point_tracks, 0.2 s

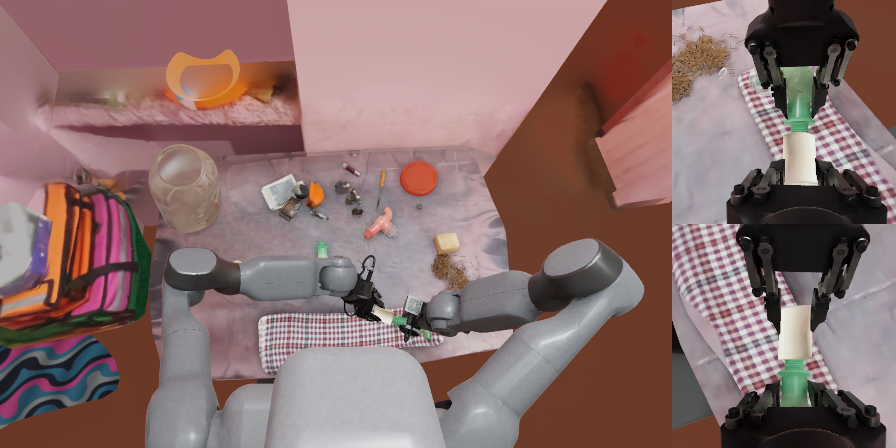R 195 289 1280, -21 29 93, 31 -89 35, 32. L 135 268 1287, 49 48 73, -34 87 -35, 34. Camera 1355, 1 -36 -93
0: (417.7, 318.3, 1.168)
1: (399.7, 330.5, 1.271)
2: (404.2, 313.5, 1.289)
10: (363.5, 300.1, 1.200)
11: (378.6, 323.1, 1.277)
12: (384.2, 305.8, 1.296)

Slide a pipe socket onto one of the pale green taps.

0: (419.0, 319.2, 1.170)
1: (399.6, 324.8, 1.277)
2: (401.4, 318.3, 1.284)
10: (360.8, 300.1, 1.210)
11: (379.7, 317.8, 1.290)
12: (381.7, 311.5, 1.297)
